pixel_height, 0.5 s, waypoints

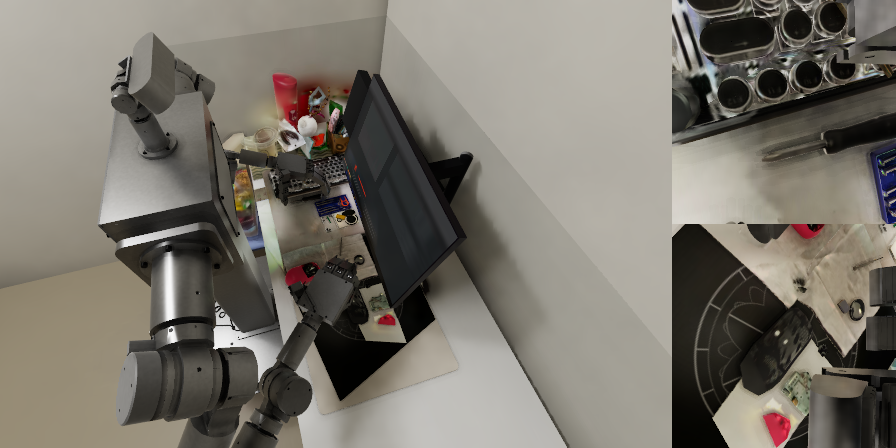R -18 833 363, -1 96 28, -86 14 -50, 61, tips -61 -57 143, -75 -126 141, -51 -144 139, -6 -90 63. L -132 930 776, -14 91 -39, 85 31 42, 124, tips -61 50 146, -92 187 127, -73 217 120, -11 105 32. Camera 973, 0 82 57, 100 0 0

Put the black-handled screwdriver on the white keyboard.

R330289140500500500501t500500500i501501500m500501500r500500501 L299196041503507499501t501500500i501499500m500499500r500500500
